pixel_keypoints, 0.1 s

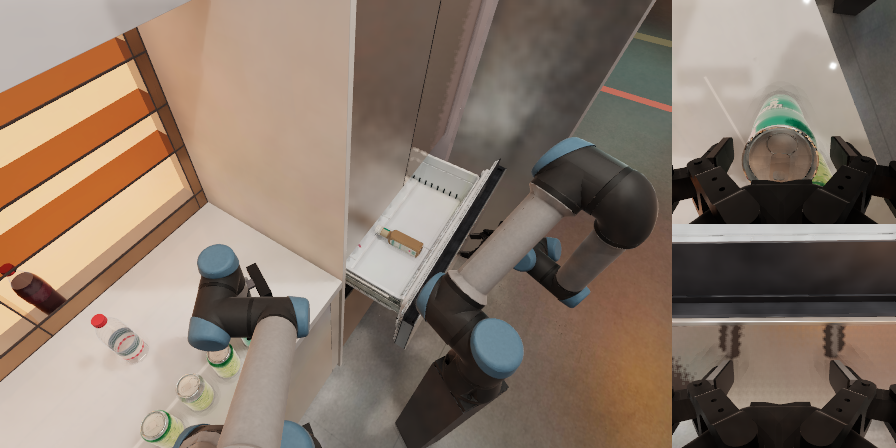R 479 76 1398, -68 -1 74, 56 -66 50, 85. L -234 248 982, 0 61 79, 51 68 -53, 85. Camera 1313, 0 -61 -79

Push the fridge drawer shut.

R655529506617542504630511507 L399608488418667487400614492
